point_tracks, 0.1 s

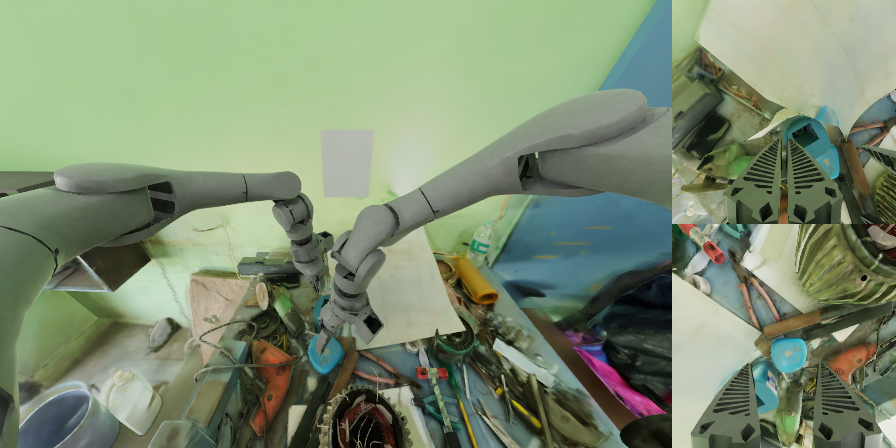R -2 319 582, -13 77 62, -71 36 -60, 111. L -61 228 708, 13 78 61, 71 36 -61, 8. Base. Camera 702, -1 -86 -51
0: (341.7, 314.7, 0.507)
1: (350.7, 320.6, 0.621)
2: (317.8, 352.4, 0.542)
10: (311.6, 266.8, 0.635)
11: (321.2, 291.7, 0.700)
12: (315.9, 287.2, 0.717)
base: (0.000, 0.000, 0.000)

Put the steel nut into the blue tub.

0: (341.7, 314.7, 0.507)
1: (350.8, 320.5, 0.621)
2: (317.7, 352.5, 0.542)
10: (302.2, 269.3, 0.647)
11: (313.8, 295.2, 0.705)
12: (308.1, 288.2, 0.732)
